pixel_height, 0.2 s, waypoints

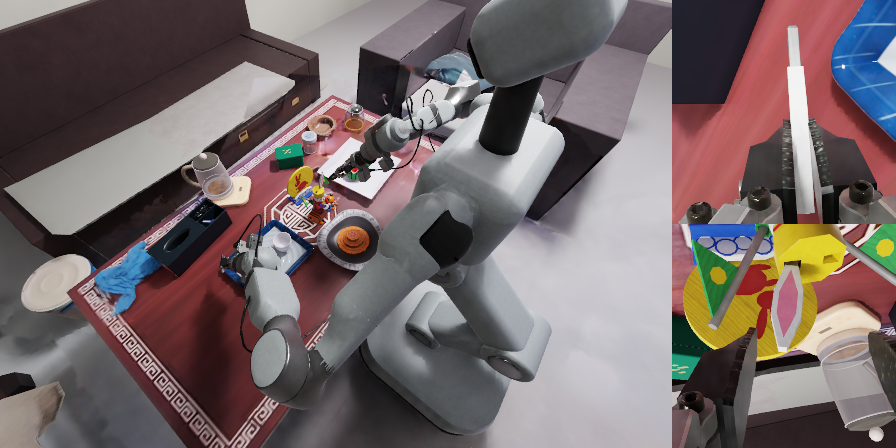R -12 791 753, -64 75 19, -50 -21 -84, 50. L -398 926 449, -66 69 28, 74 67 10, 7. Camera 1035, 0 83 56, 100 0 0

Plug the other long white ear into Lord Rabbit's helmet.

R333176244501499499507 L228260120494510515493
